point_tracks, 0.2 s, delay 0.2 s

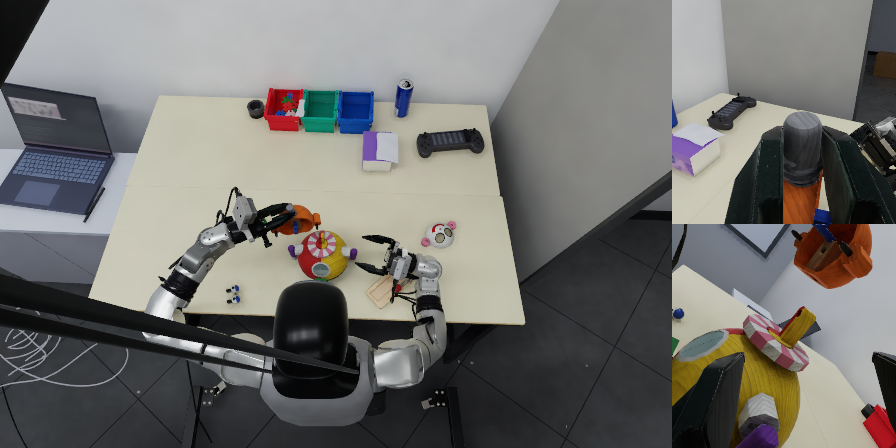R 67 67 966, -97 -24 -6, 25 -95 -21, 64. L -104 -30 862, 91 -39 14, 41 81 -43, 18. Camera 1058, -2 -47 -88
0: (409.9, 262.8, 0.973)
1: (358.6, 266.9, 0.975)
2: (367.6, 235.2, 0.958)
10: (236.8, 232.0, 0.846)
11: (291.7, 217.4, 0.854)
12: (285.5, 203.7, 0.870)

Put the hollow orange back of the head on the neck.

0: (411.7, 261.0, 0.970)
1: (360.1, 264.4, 0.971)
2: (369.8, 232.7, 0.952)
10: (251.5, 227.1, 0.853)
11: (306.0, 215.7, 0.859)
12: (303.7, 208.1, 0.868)
